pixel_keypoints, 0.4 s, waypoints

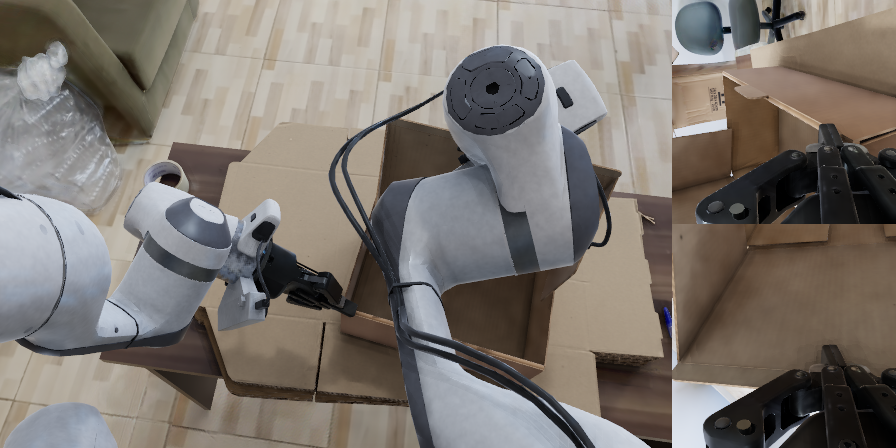R 235 -82 699, 36 4 93, -88 -31 35, 0. L 19 130 817, 82 46 33, -48 27 83, 0. Camera 966, 0 -46 -89

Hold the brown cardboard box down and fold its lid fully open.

R679314560684356554670352553 L446580508508631508513629513
